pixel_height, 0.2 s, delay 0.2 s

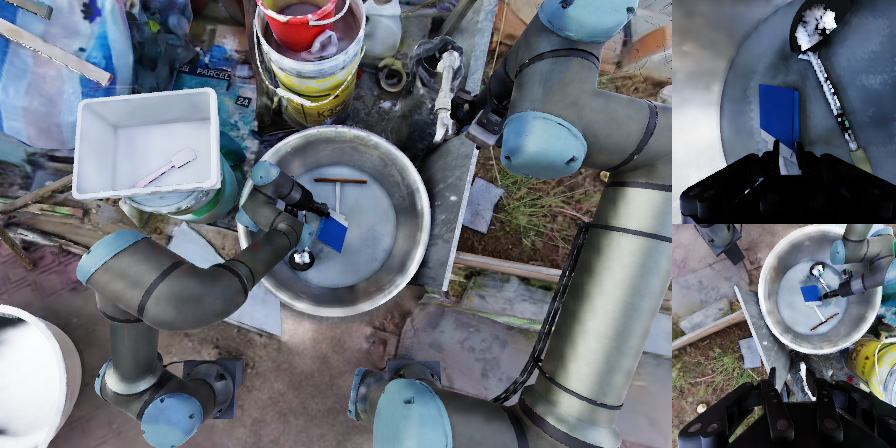R 266 561 287, 5 100 7, -82 0 57, 46. L -44 1075 245, 52 83 -19, -78 56 28, 25. Camera 1202, 0 98 19, 100 0 0

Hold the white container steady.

R471135641500500500499 L319208215505492520503
